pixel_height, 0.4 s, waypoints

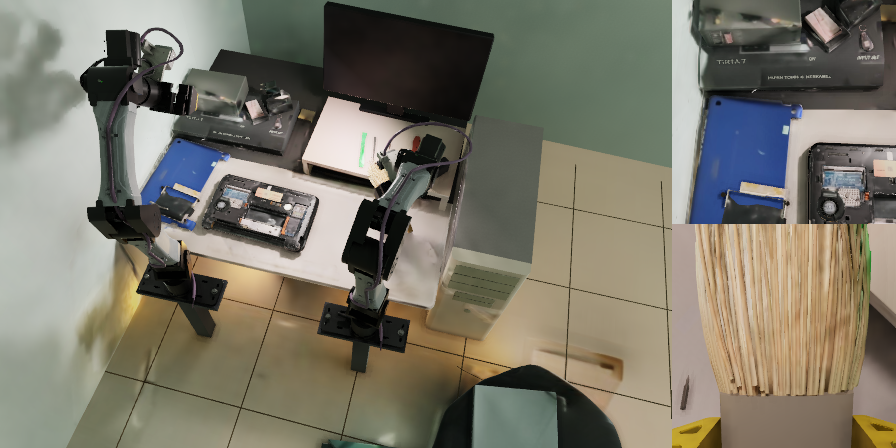R 137 1166 768, -24 90 38, 88 4 46, 45. L -365 909 854, 16 78 60, 97 -2 -23, 94. Camera 1284, 0 86 51, 100 0 0

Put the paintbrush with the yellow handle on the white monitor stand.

R393187148493520497455 L168097375500500500500
